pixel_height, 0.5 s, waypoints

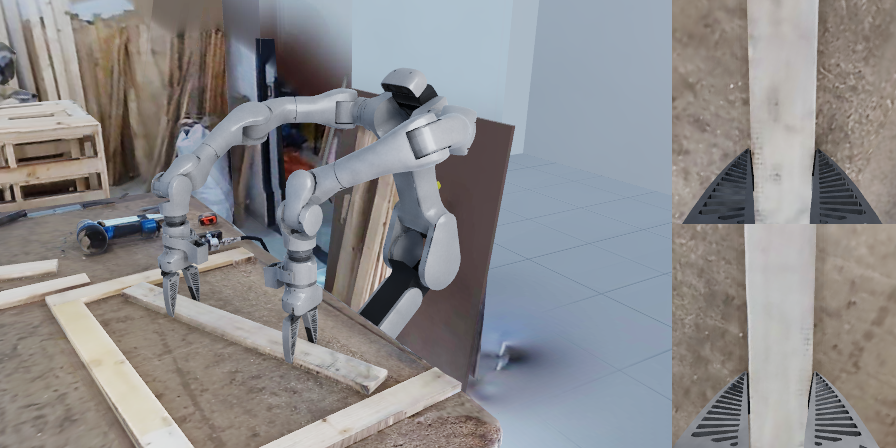R -415 785 1505, 0 100 0, -56 0 -83, 80. L -83 785 1282, 0 100 0, 56 0 83, 81. Base. Camera 813, 0 34 94, 100 0 0

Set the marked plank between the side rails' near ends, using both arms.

R190290065501503499480 L306332068500503499480 B500500500
